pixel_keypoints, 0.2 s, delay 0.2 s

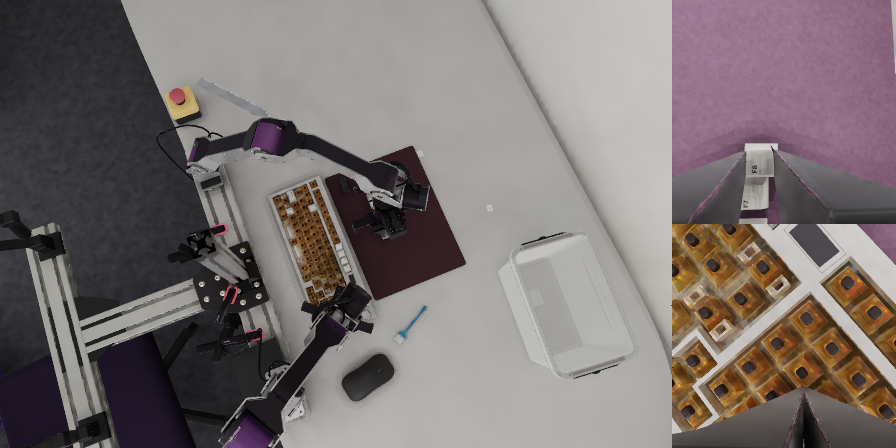R 10 209 1150, 8 -1 100, 95 30 -7, 0. L 126 21 1202, 10 53 84, -93 36 -11, 14. Camera 1201, 0 -24 -97

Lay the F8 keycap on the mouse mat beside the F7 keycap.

L551475506548516506555512504
